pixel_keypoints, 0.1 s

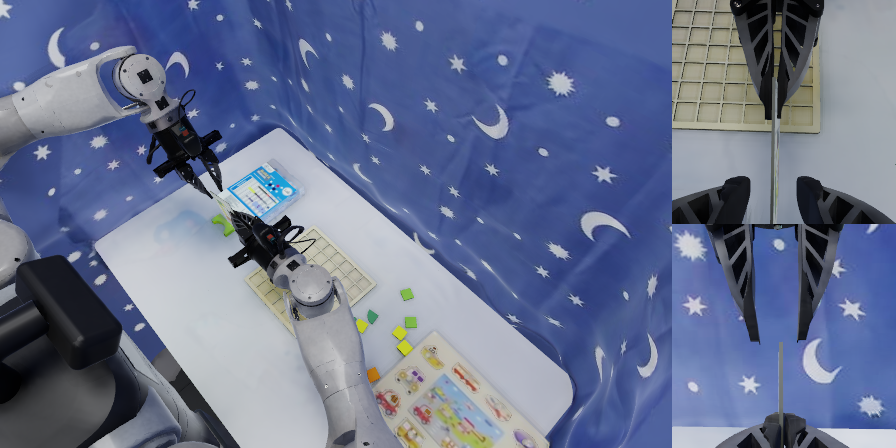R -212 -13 948, -69 -59 43, 72 -59 36, 2. L -258 -74 940, 39 77 50, -72 59 -36, 21. Camera 984, 0 -52 -85

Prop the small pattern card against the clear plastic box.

R436543500397495501403488499 L350382507374463509388449506
